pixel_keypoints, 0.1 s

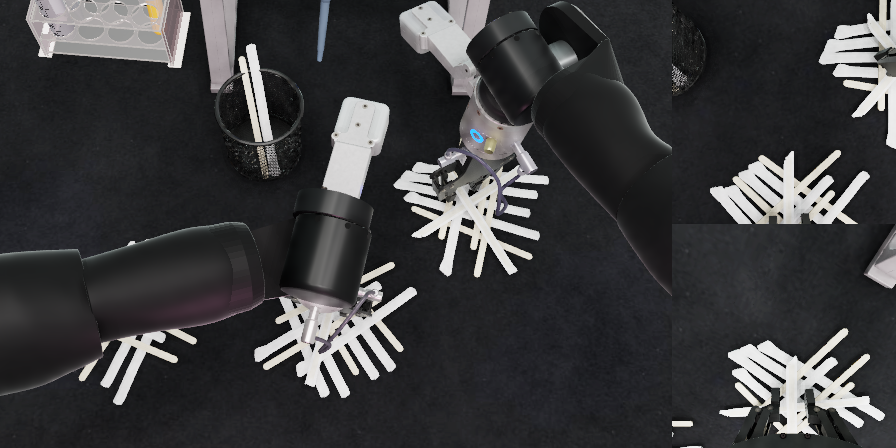R 135 -44 927, -5 32 95, 88 -44 19, 23. L -5 82 869, 2 25 97, 97 24 -8, 22. Camera 855, 2 -38 -93

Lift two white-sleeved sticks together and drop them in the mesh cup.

R645376504607455504637433503 L491591505513628504477615504
